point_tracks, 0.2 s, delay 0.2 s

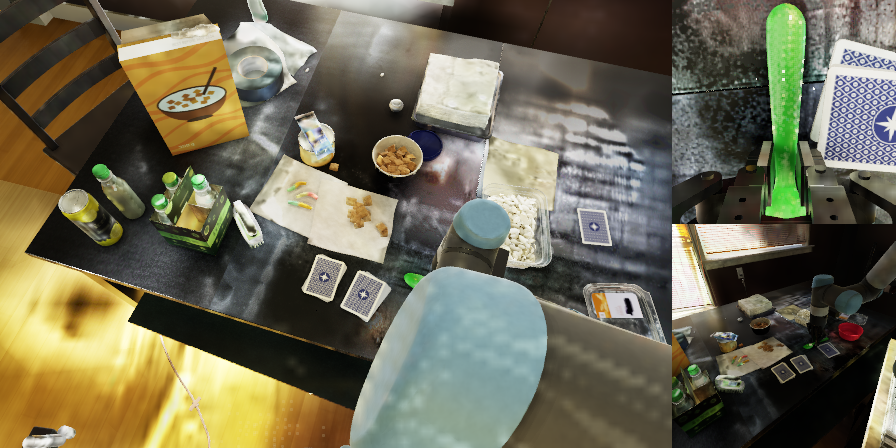R 208 128 868, 0 45 89, -37 83 -42, 14. Camera 855, 0 -45 -89
0: (454.0, 265.7, 0.761)
1: (441.5, 280.2, 0.875)
2: (437.0, 295.0, 0.861)

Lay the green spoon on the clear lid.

0: (471.0, 249.3, 0.695)
1: (454.8, 271.0, 0.806)
2: (450.6, 279.8, 0.798)
